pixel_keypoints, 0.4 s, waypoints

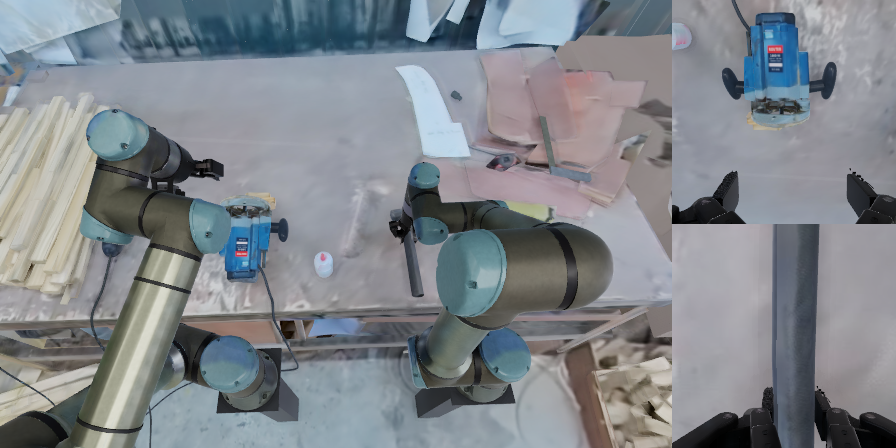R 228 46 1186, 2 53 85, -100 6 -1, 35. L -315 -109 854, 2 7 100, -100 3 2, 88. Camera 1080, -3 -53 -85

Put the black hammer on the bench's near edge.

R576497516575526515567527515
